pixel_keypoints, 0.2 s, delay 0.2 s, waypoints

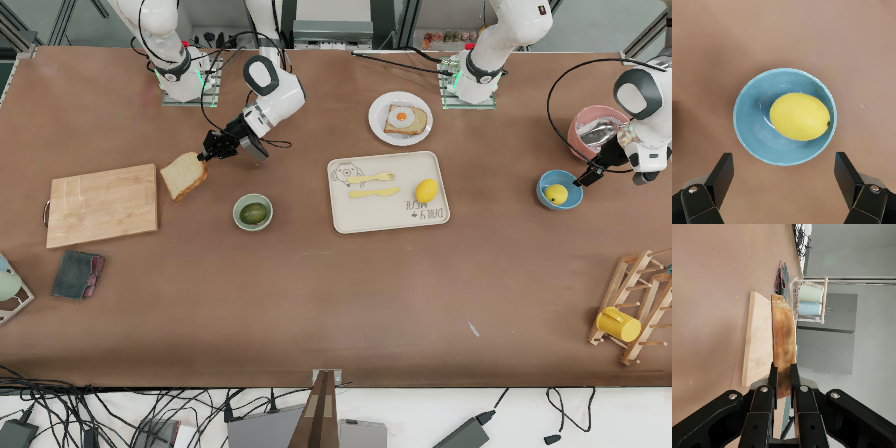R -389 -194 989, -83 55 10, -22 -17 -96, 13. L 723 -145 990, -2 33 94, -67 70 -25, 83. Camera 1035, 1 -33 -95

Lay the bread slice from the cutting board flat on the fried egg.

R419347512392391506388387515 L777394499736444500753409499
